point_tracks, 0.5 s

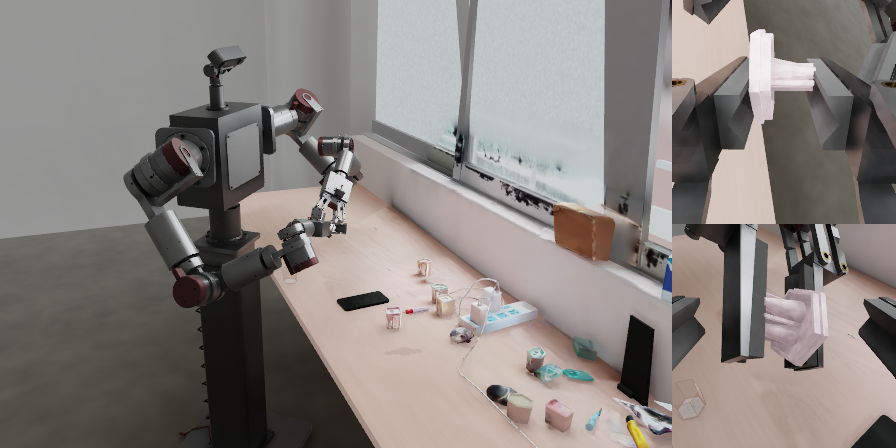R -28 4 1844, 23 -4 97, 97 9 -23, 81. L -34 17 1840, -21 77 -60, -85 -45 -28, 26. Camera 869, 0 -94 -34
0: (315.6, 227.2, 1.728)
1: (309.8, 223.9, 1.856)
2: (343.1, 226.9, 1.833)
10: (333.4, 199.1, 1.912)
11: (317.8, 226.1, 1.834)
12: (331.2, 233.2, 1.847)

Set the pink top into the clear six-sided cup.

0: (315.4, 226.1, 1.723)
1: (309.5, 222.8, 1.851)
2: (343.3, 225.9, 1.828)
10: (333.7, 198.8, 1.913)
11: (319.5, 229.5, 1.847)
12: (330.7, 229.6, 1.836)
